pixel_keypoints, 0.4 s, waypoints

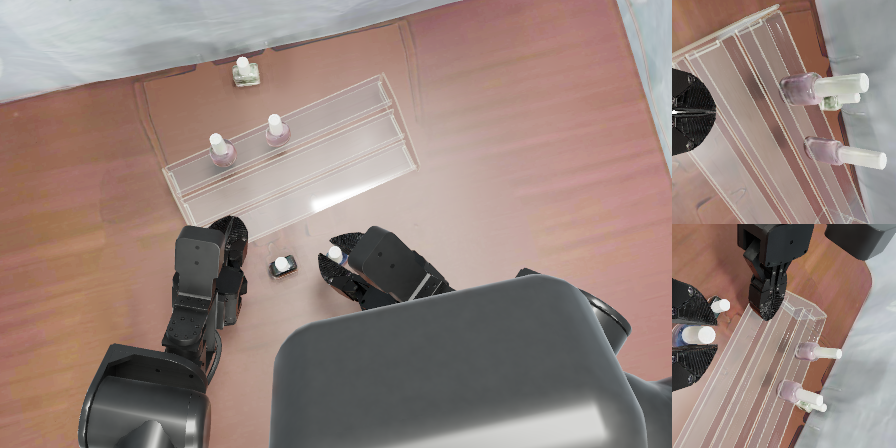R 0 37 1000, -56 -29 77, 59 -79 14, 17. L -139 6 1113, 12 -59 80, 99 17 -3, 0. Camera 1137, 0 -16 -99

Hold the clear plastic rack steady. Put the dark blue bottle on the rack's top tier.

R556503498490467499500447496 L375601504404519506389515506
